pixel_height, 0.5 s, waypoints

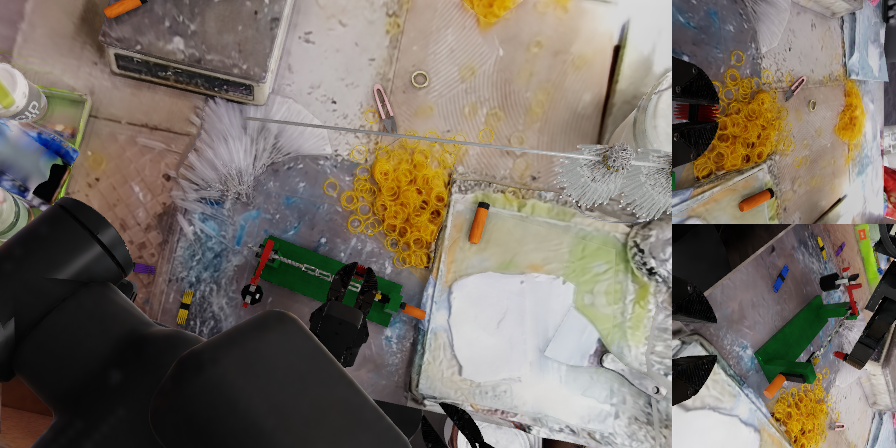R 163 1118 -136, -48 57 66, 81 0 59, 29. L 37 1073 91, 30 58 76, 93 -1 -36, 16. Camera 1229, 0 99 16, 100 0 0

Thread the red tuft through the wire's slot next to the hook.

R437417110500500500501 L357277150499499501497
